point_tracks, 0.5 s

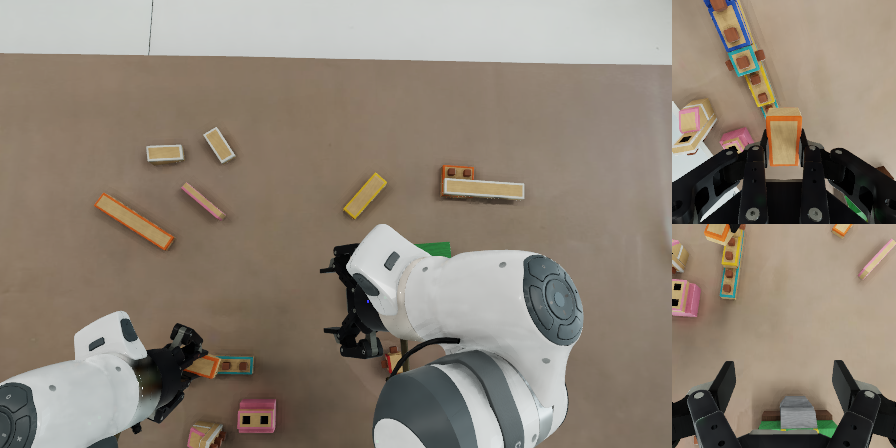R -11 109 621, -54 15 83, -6 -99 14, 80. L -222 221 687, 16 14 98, 32 -94 9, 32. Camera 864, 2 -15 -99
0: (380.3, 299.2, 0.522)
1: (330.3, 335.7, 0.614)
2: (326.1, 265.3, 0.629)
10: (153.3, 378.4, 0.570)
11: (201.9, 347.1, 0.689)
12: (190.7, 378.8, 0.685)

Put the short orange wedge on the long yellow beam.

0: (377.8, 297.3, 0.524)
1: (328.3, 334.2, 0.615)
2: (323.9, 264.4, 0.630)
10: (166.1, 387.9, 0.613)
11: (193.6, 365.2, 0.734)
12: (192.6, 377.5, 0.731)
